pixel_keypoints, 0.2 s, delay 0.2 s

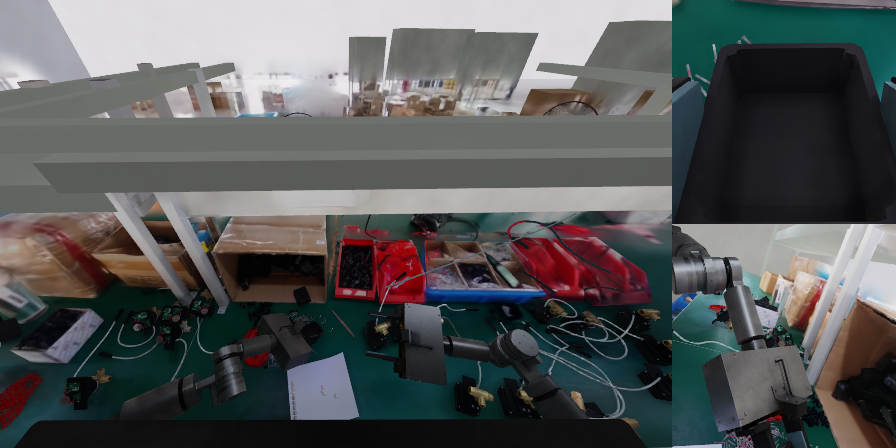R 84 249 518, -99 -14 3, 14 -84 53, 74. L -87 346 729, 56 21 80, 66 46 -59, 51. Base. Camera 787, 0 -78 -62

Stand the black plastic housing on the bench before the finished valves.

R590676500536702496538629503 L467692465503704437495676441
